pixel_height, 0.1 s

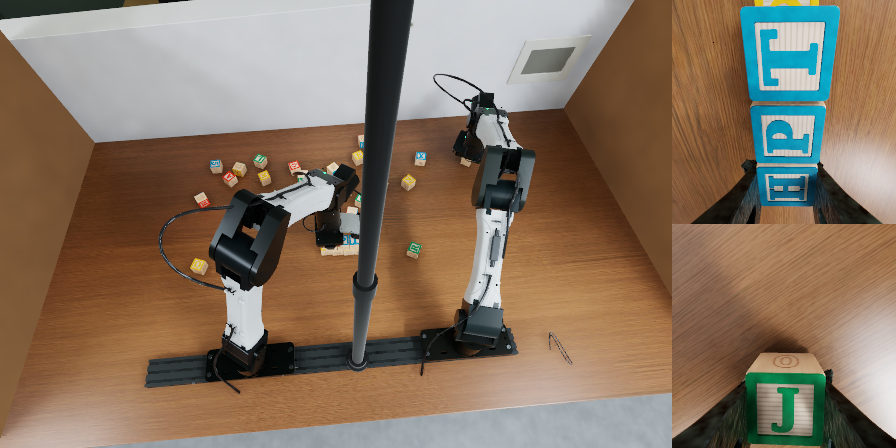R 391 894 761, 14 94 31, 88 2 -47, 30. L -35 863 453, 0 100 0, 7 0 -100, 29. Camera 920, -2 86 51, 100 2 0

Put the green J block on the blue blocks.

R470149059505499499483 L330242058500500500515
